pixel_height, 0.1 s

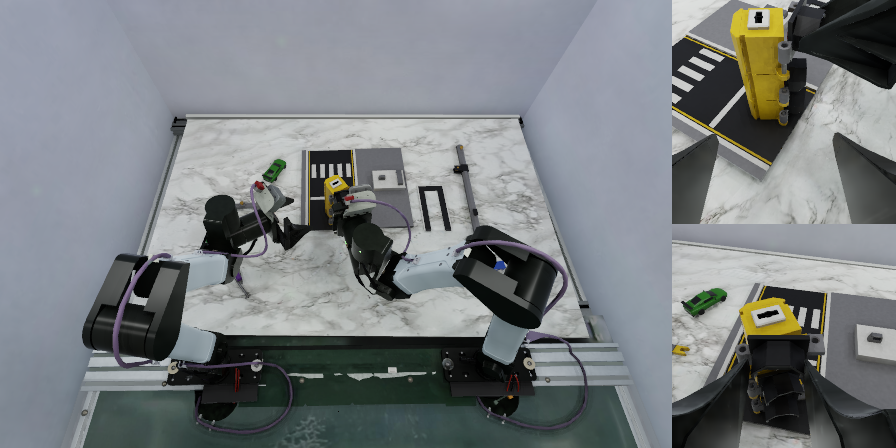R 22 694 456, -22 1 98, 98 -2 22, 38. L -86 714 432, 83 12 54, 54 -1 -84, 85. Camera 840, 0 87 49, 100 0 0

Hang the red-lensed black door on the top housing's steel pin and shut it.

R345201144500500499462 L300214126500500500501
